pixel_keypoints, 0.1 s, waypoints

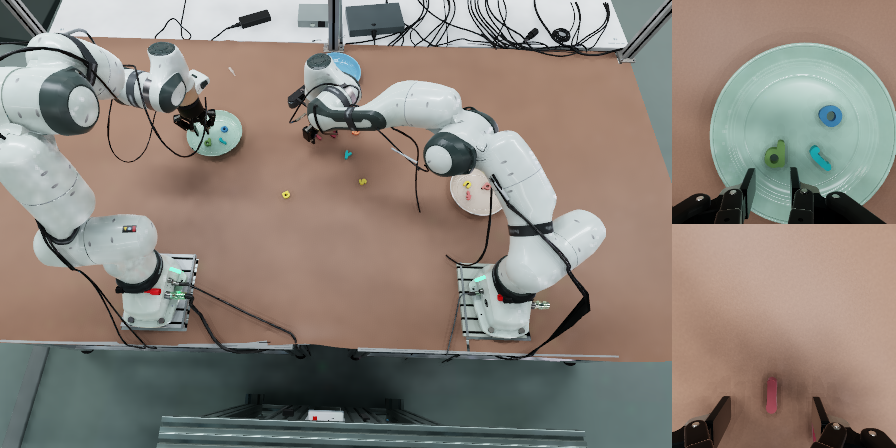R -60 -320 1404, -4 38 93, 68 -66 30, 70. L -463 -320 1338, -1 39 92, 98 -18 9, 33. Camera 1198, 1 -38 -93

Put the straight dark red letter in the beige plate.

R482338506475379508489359505 L356328499377360500359364500
